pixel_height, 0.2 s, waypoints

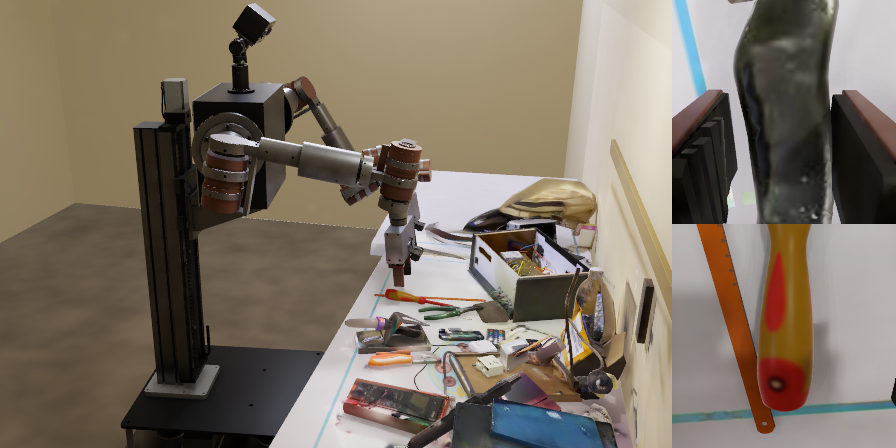R 176 795 1784, 9 100 -3, -31 0 -95, 72. L 221 813 2043, 19 98 -7, -38 1 -92, 28. Base. Camera 869, 0 34 94, 100 0 0

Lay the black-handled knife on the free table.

R402283054500500500480 L412250043500500500472 B500500500
